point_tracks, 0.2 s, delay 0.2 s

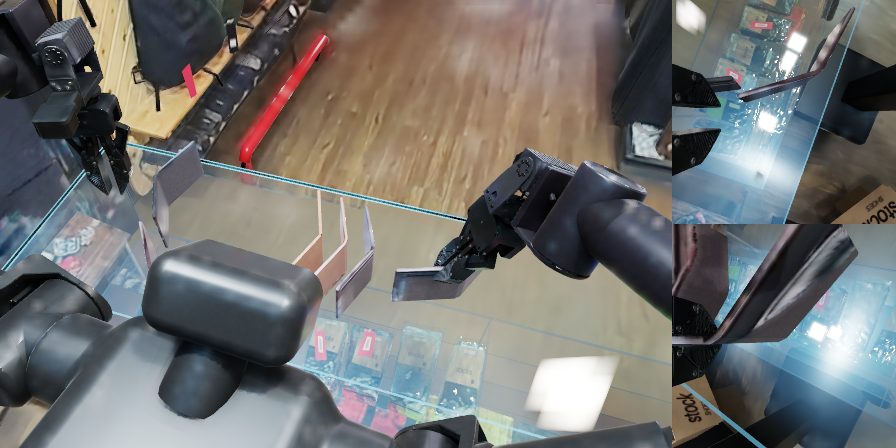R 172 81 859, -44 57 69, 6 79 -61, 5. L -384 -68 923, 1 76 65, -100 4 -3, 19. Camera 852, 0 -62 -78
0: (490.1, 232.5, 0.776)
1: (441.1, 267.4, 0.867)
2: (443.9, 280.5, 0.852)
10: (93.1, 123.7, 0.845)
11: (103.0, 185.3, 0.922)
12: (125.9, 184.3, 0.924)

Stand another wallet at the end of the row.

0: (436.8, 206.7, 0.814)
1: (400.1, 260.2, 0.883)
2: (408.5, 268.1, 0.873)
10: (93.1, 123.6, 0.845)
11: (102.8, 185.2, 0.922)
12: (126.0, 184.2, 0.924)
